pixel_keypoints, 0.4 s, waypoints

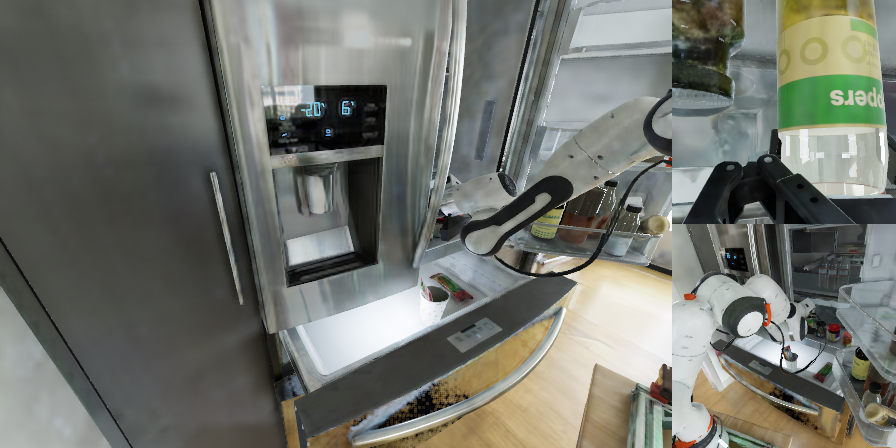R 236 -28 945, -56 19 80, -74 30 -60, 69. Camera 499, -2 -90 -43

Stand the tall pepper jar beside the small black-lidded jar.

R596476500571485490562492511
